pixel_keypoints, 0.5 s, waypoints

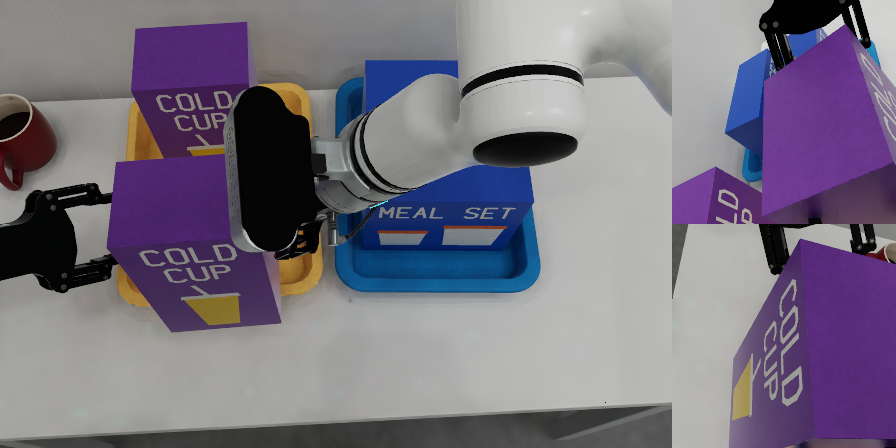R -57 -10 579, -44 17 88, -7 -98 16, 50. L -214 5 579, 64 -19 75, 8 98 18, 51. Camera 772, 0 -42 -91

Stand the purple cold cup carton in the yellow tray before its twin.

R457309579407422561405322560 L160406578291437561282338563
